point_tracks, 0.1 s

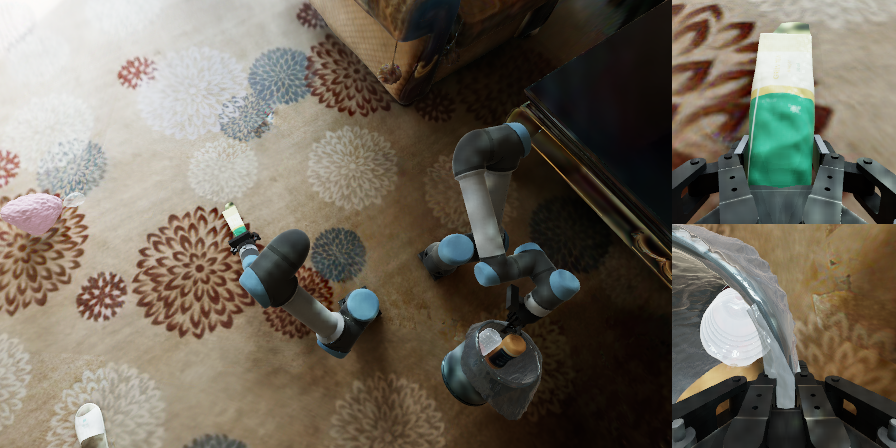R 584 360 1129, -23 67 70, 41 -59 70, 6. L -419 61 1481, -38 -36 85, 84 -51 16, 48. Camera 1455, 0 -30 -96
0: (527.6, 311.4, 1.045)
1: (505.1, 331.5, 1.120)
2: (505.5, 325.3, 1.138)
10: (247.4, 248.7, 1.379)
11: (250.0, 233.6, 1.487)
12: (236.7, 241.4, 1.476)

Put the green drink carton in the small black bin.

0: (527.6, 311.4, 1.045)
1: (505.2, 330.7, 1.122)
2: (505.4, 326.0, 1.136)
10: (247.3, 248.7, 1.375)
11: (246.0, 235.8, 1.480)
12: (240.5, 239.1, 1.475)
